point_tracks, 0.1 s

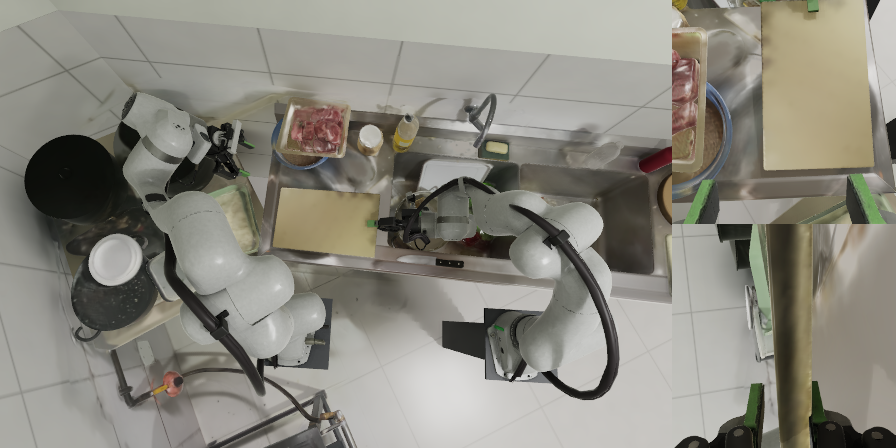R 125 3 1447, -98 -1 20, 20 23 95, 29. L -244 -178 1165, 63 24 74, -10 97 -23, 80. Camera 1473, 0 -22 -98
0: (406.3, 225.3, 1.423)
1: (370.8, 223.2, 1.424)
2: (372.4, 226.5, 1.471)
10: (213.5, 144.7, 1.076)
11: (246.8, 177.6, 1.154)
12: (252.1, 144.6, 1.176)

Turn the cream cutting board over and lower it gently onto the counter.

0: (401.0, 222.8, 1.402)
1: (364.0, 222.1, 1.423)
2: (372.2, 227.3, 1.488)
10: (213.5, 144.7, 1.076)
11: (246.8, 177.7, 1.154)
12: (252.1, 144.5, 1.176)
